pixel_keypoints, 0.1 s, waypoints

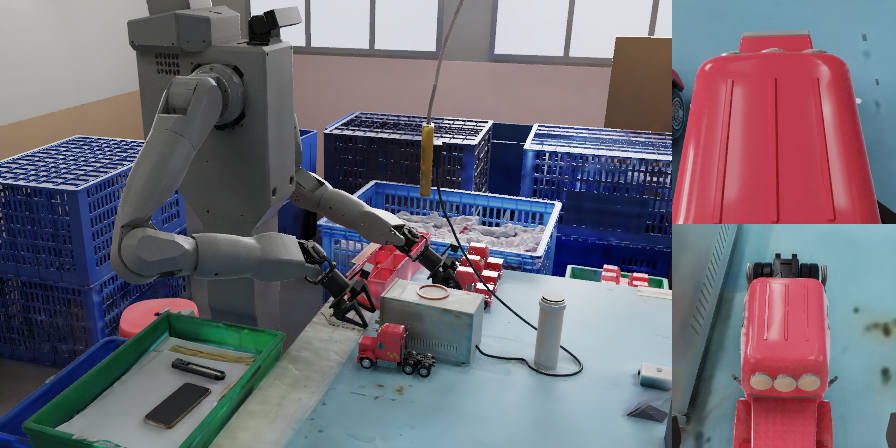R 80 234 1778, 71 71 4, -28 33 -90, 89. L 375 184 2125, 76 64 -5, -33 32 -89, 61. Camera 962, 0 -94 -34

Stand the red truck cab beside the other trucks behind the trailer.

R500586497538621498527652494 L592552500621594508624586491
